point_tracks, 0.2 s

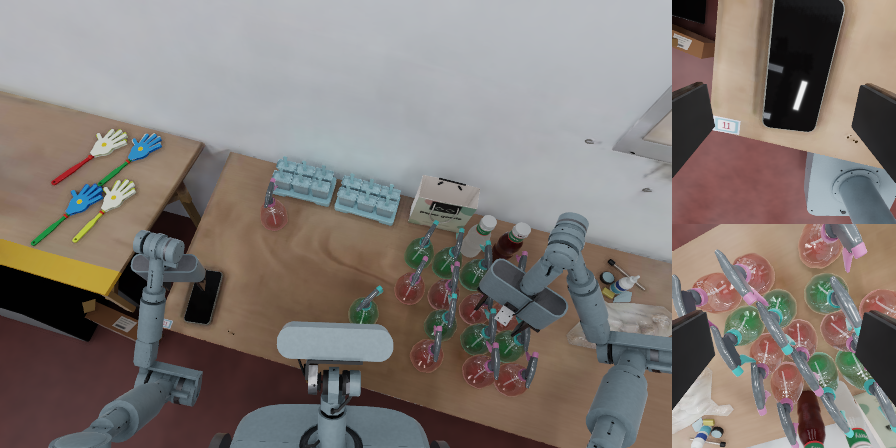R 372 213 1035, -4 51 86, -77 -56 30, 88. L -416 167 1248, 0 42 91, 100 1 0, 88. Camera 1336, 2 -44 -90
0: (518.3, 297.1, 0.933)
1: (518.8, 331.5, 1.020)
2: (477.6, 302.3, 1.051)
10: (171.5, 270.3, 1.139)
11: (205.1, 284.6, 1.248)
12: (166.2, 284.2, 1.248)

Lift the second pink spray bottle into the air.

0: (486.3, 306.5, 0.959)
1: (492.2, 333.4, 1.054)
2: (448.7, 313.1, 1.075)
10: (171.5, 270.2, 1.139)
11: (205.1, 284.6, 1.248)
12: (166.2, 284.2, 1.248)
